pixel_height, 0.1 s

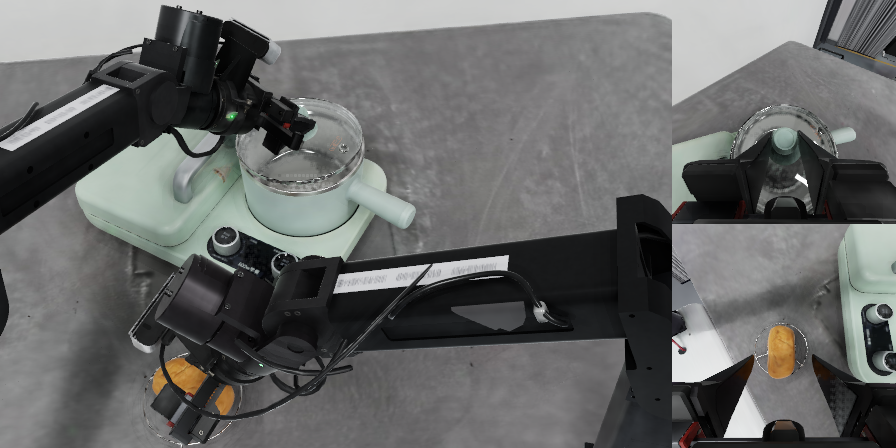R -135 657 319, -47 85 23, 44 0 90, 76. L -44 579 610, 65 59 48, 66 -11 -75, 30. Camera 763, 0 79 61, 100 0 0

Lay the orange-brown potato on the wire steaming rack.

R224368143499500499510 L299123177506506506470
